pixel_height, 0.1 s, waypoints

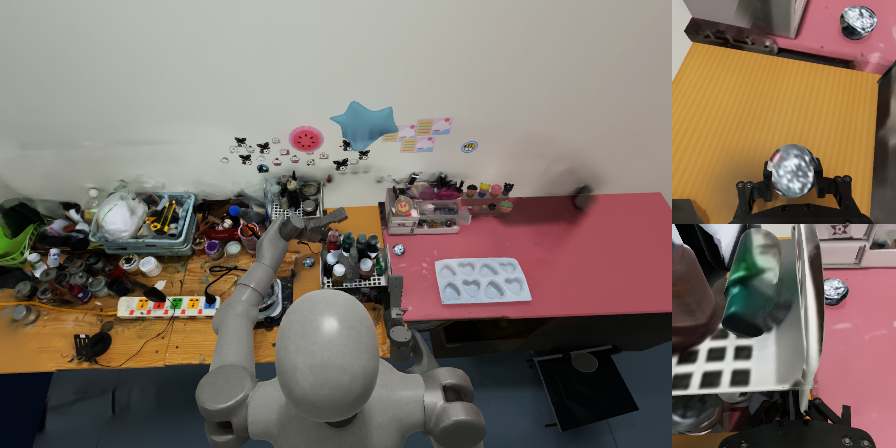R 138 1113 481, -5 50 87, 100 0 5, 3. L -8 1136 684, 66 71 24, 33 1 -94, 36. Camera 1191, -2 83 56, 100 3 0

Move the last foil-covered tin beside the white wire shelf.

R385289078500500500497 L342241056500500500495
